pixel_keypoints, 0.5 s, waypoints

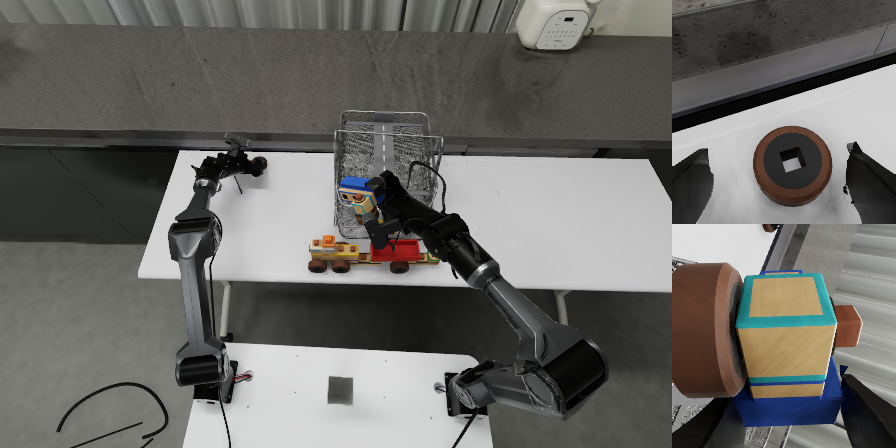R 92 -69 795, -45 -41 79, -38 -71 -59, 52. L -271 -208 1183, 33 -30 90, 91 35 -22, 72. Camera 938, -1 -53 -85

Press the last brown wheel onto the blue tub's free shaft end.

R575485500545469495537438505 L402414523436416520410400523
